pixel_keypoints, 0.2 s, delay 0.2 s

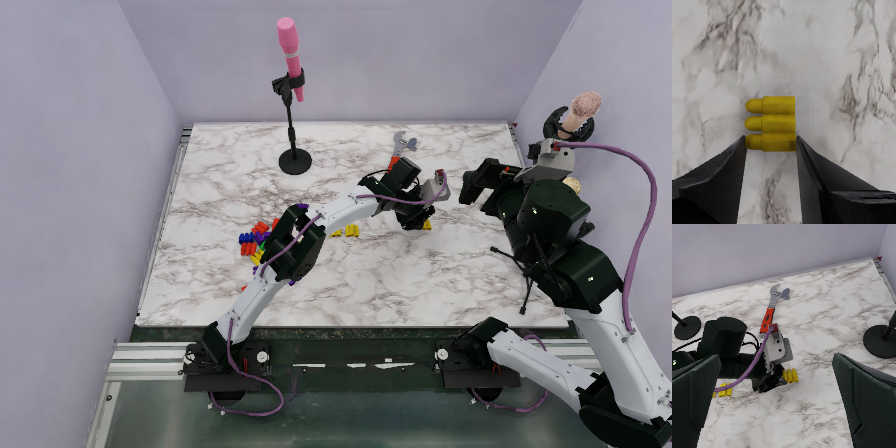R 289 -86 683, 3 -77 63, 98 14 13, 87. L 235 -10 1036, 76 26 60, 14 83 -54, 36. Camera 947, 0 -51 -86

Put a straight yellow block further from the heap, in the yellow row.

R671506500627424500680438500 L559481526590508519588490510
